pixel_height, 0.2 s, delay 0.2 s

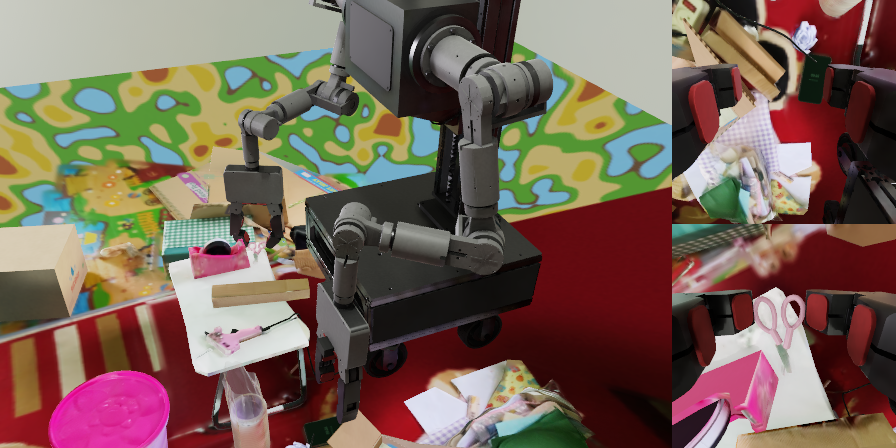R -254 1213 1658, 1 100 1, 100 -1 -8, 39. L -2 1165 982, -6 100 -2, -35 0 94, 106. Base. Camera 1435, 0 56 83, 100 0 0

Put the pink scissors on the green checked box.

R260243222500500499490 L335395270500500500500 B500500500
